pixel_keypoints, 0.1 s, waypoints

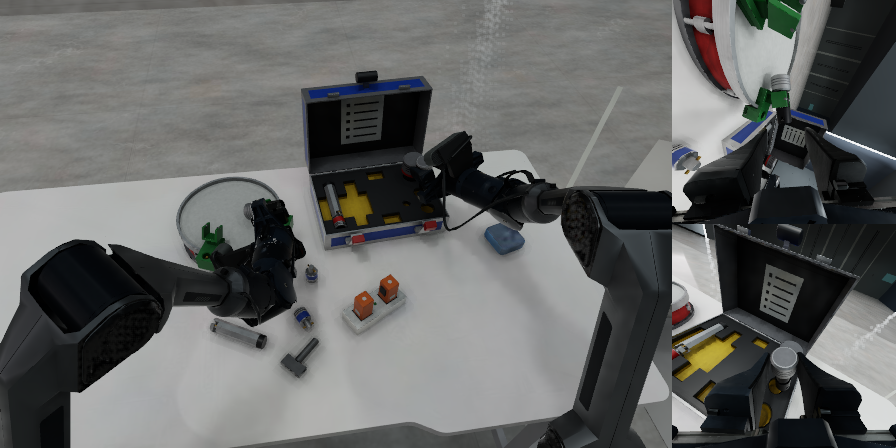R 172 -112 896, -50 -36 79, 79 -57 24, 32. L -98 -8 798, -3 -48 87, -31 -83 -47, 47. Camera 723, 2 -65 -76

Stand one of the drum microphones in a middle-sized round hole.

R632447509583423511591414503 L436551500436467498450519501
